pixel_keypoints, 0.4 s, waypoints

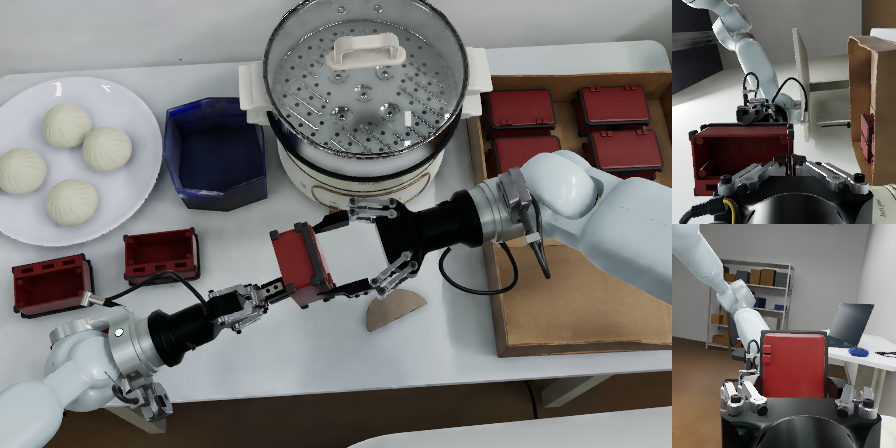R -24 45 843, -96 28 -5, -28 -91 29, 73. L -38 66 890, 92 -40 -1, 12 26 96, 6. Camera 1094, 0 -39 -92

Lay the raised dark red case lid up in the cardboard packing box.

R586513499493588506480525492 L346641506440592520434581501
